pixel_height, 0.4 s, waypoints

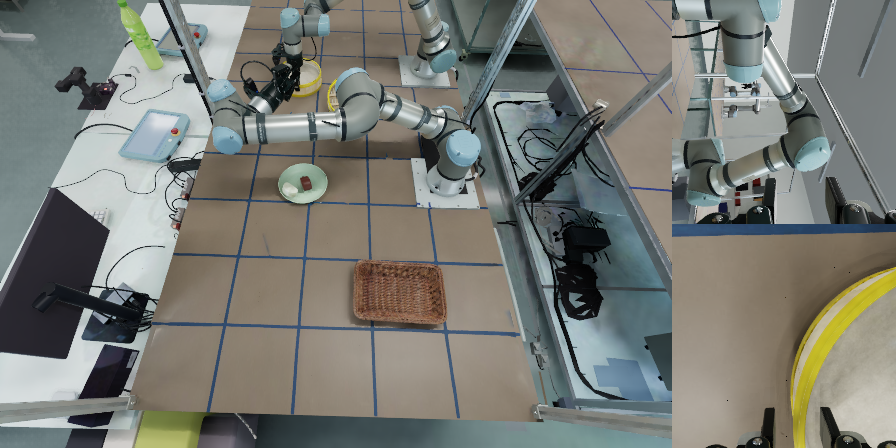R -168 954 1273, 0 100 0, 2 0 100, 33. L -131 658 967, 55 -21 81, -12 -98 -17, 36. Camera 1014, 2 88 48, 100 -2 0

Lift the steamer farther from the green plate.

R298087056500500500467 L295069356500500500499
